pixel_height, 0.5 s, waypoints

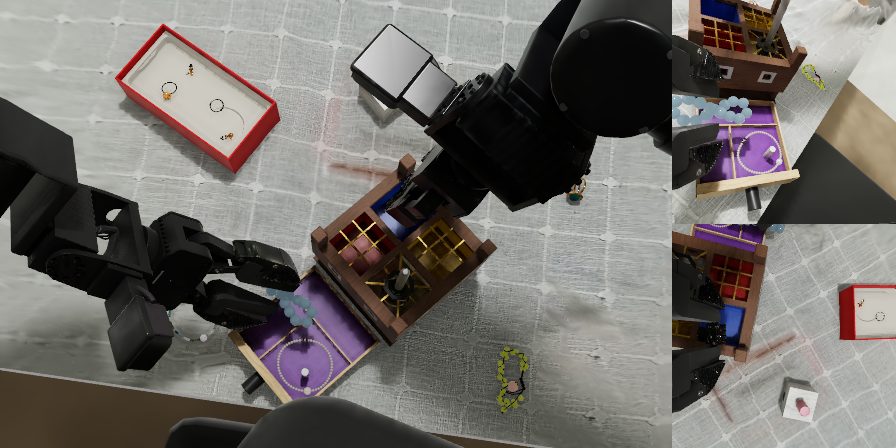R 83 720 236, -21 96 16, 62 0 78, 25. L -64 783 133, 72 69 -13, -62 55 -56, 26. Camera 867, 0 97 26, 100 0 0

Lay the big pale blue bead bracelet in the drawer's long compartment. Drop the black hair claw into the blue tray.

R407204117499499499493 L309309066502503498494
